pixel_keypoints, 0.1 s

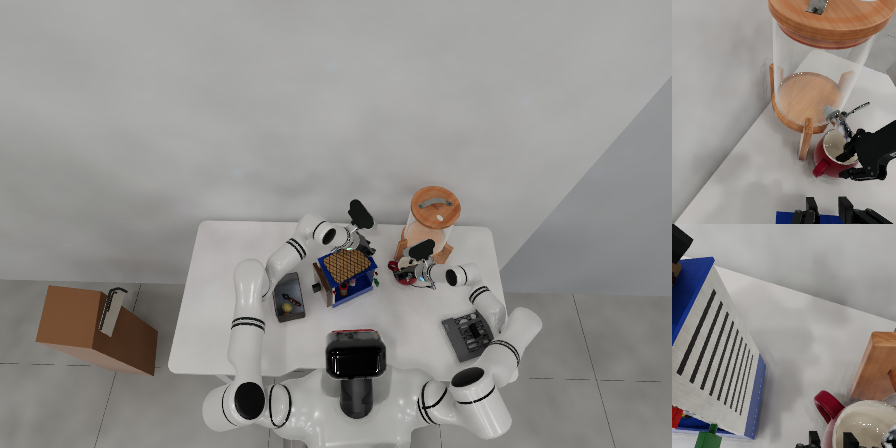R 224 167 1421, -36 9 93, 86 -34 37, 25. L 107 74 1298, 46 19 87, 51 75 -43, 25. Camera 1396, 0 -50 -87

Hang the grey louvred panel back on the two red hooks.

R587573479561576479575567483 L517526500538544498528524502
